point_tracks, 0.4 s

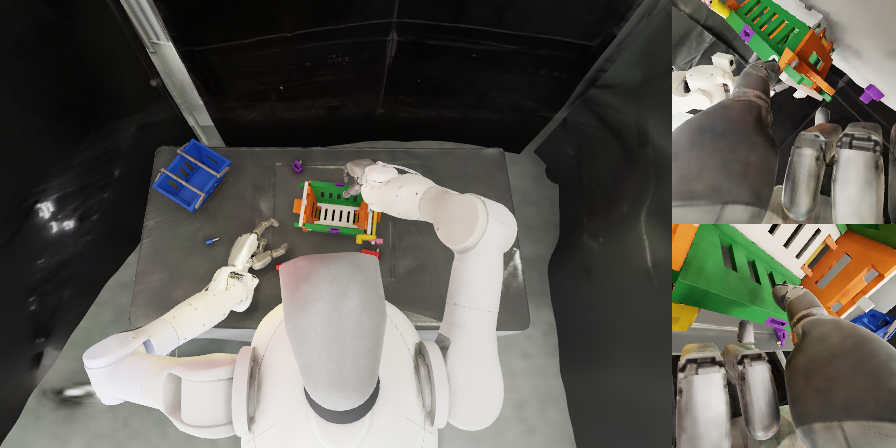R 35 -112 1217, -27 40 88, -11 89 -44, 35, tips -50 -72 199, -47 -116 199, -25 -77 96, -5 -80 91, 13 -87 82. L -167 39 1179, 78 -26 57, -45 -86 22, 58, tips -52 63 198, -51 132 199, -25 77 98, -4 79 93, 14 85 83. Camera 1210, 0 -32 -95
0: (359.8, 167.0, 1.111)
1: (348.2, 180.0, 1.229)
2: (346.4, 195.2, 1.205)
3: (-0.050, -0.072, 0.199)
4: (-0.047, -0.116, 0.199)
5: (-0.025, -0.077, 0.096)
6: (-0.005, -0.080, 0.091)
7: (0.013, -0.087, 0.082)
10: (242.7, 249.0, 1.110)
11: (274.2, 225.8, 1.188)
12: (285.2, 248.7, 1.170)
13: (-0.052, 0.063, 0.198)
14: (-0.051, 0.132, 0.199)
15: (-0.025, 0.077, 0.098)
16: (-0.004, 0.079, 0.093)
17: (0.014, 0.085, 0.083)

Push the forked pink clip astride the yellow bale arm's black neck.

0: (359.2, 168.4, 1.117)
1: (347.7, 181.1, 1.234)
2: (345.9, 196.0, 1.211)
3: (-0.051, -0.071, 0.199)
10: (242.7, 249.0, 1.110)
11: (274.0, 225.4, 1.188)
12: (285.4, 249.1, 1.170)
14: (-0.051, 0.131, 0.199)
